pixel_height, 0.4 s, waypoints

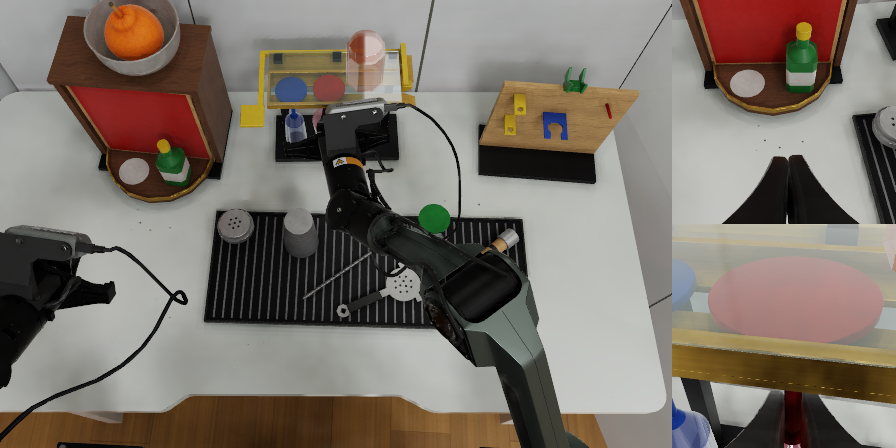R -10 847 555, -16 30 94, 99 0 17, 7. L -339 742 277, 11 58 81, 99 1 -14, 0. Camera 1001, 0 92 39, 100 0 0

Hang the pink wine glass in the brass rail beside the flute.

R330113153500500500522 L073250259500500500500
